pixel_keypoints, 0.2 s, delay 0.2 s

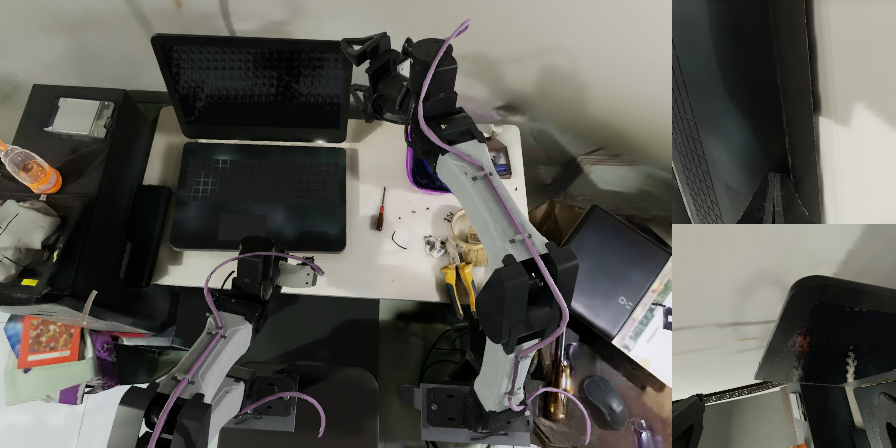R 27 -273 722, -66 -56 49, 18 52 83, 89. L -122 51 875, 14 -41 90, -16 89 42, 0. Camera 1003, 1 -33 -94

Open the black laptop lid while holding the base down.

R589349477528278503543347490 L424576471441542477442529478
